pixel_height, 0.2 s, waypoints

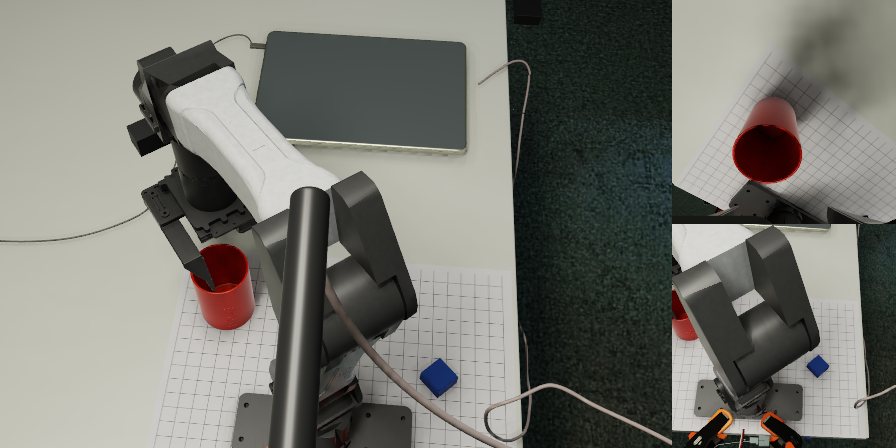R -103 789 463, 1 100 -1, 85 0 53, 74. Camera 926, 0 84 55, 100 0 0

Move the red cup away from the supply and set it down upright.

R241265136501500500500
